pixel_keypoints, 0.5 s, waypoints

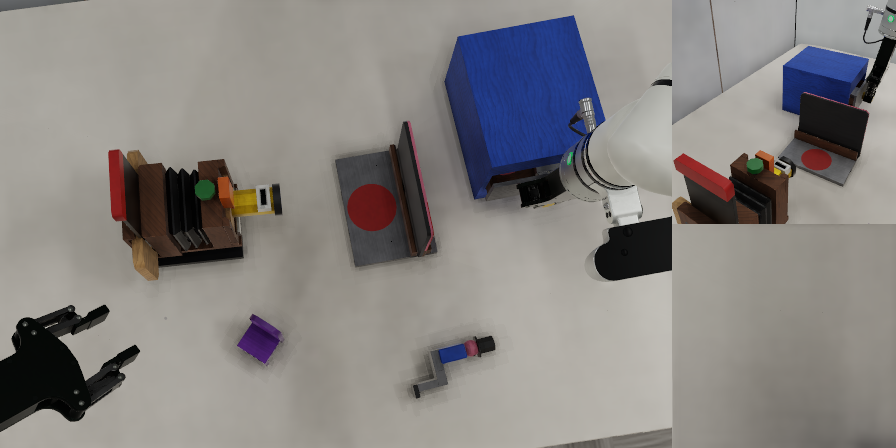R 227 -29 895, -3 13 99, -98 19 -5, 16. L -196 98 709, 63 -35 69, 63 75 -20, 38. Camera 921, 0 -26 -97

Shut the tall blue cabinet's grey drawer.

R742411503716443502698448503 L143778500
